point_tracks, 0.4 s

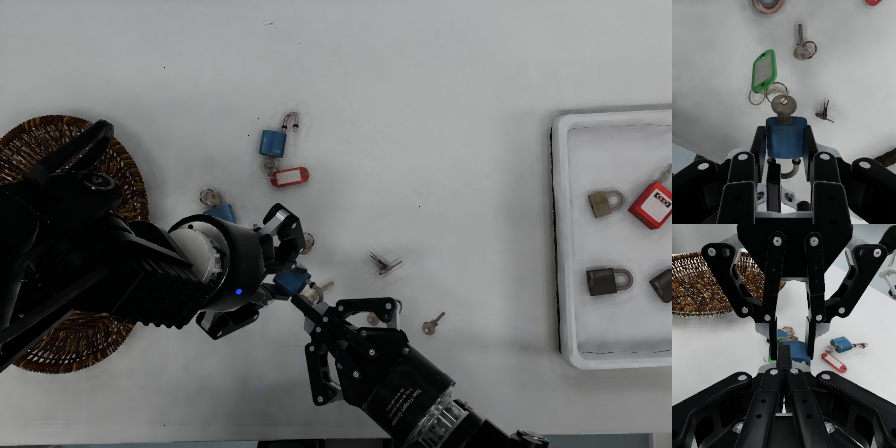R -32 82 569, -72 -55 42, 58 -81 -8, 0. L -52 57 583, 36 17 92, 57 -82 -7, 30. Camera 703, -2 -12 -99
0: (395.2, 384.6, 0.519)
1: (298.9, 312.6, 0.570)
2: (310.3, 296.7, 0.568)
10: (223.2, 267.0, 0.473)
11: (299.9, 259.1, 0.581)
12: (272.4, 298.3, 0.585)

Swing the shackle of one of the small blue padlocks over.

0: (401.9, 391.1, 0.511)
1: (303.8, 317.9, 0.563)
2: (315.2, 301.9, 0.561)
10: (223.3, 267.0, 0.473)
11: (291.7, 271.0, 0.582)
12: (280.8, 286.6, 0.584)
